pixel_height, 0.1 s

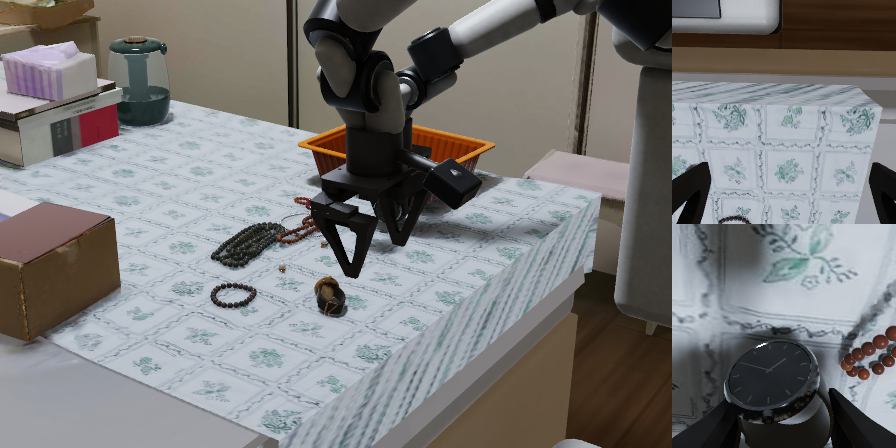R 84 583 1453, 0 100 0, -88 0 47, 46. L 41 440 972, 3 100 0, -56 1 -83, 89. Camera 616, 0 39 92, 100 0 0

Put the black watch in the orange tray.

R392180071501502499454 L376251175500500500499
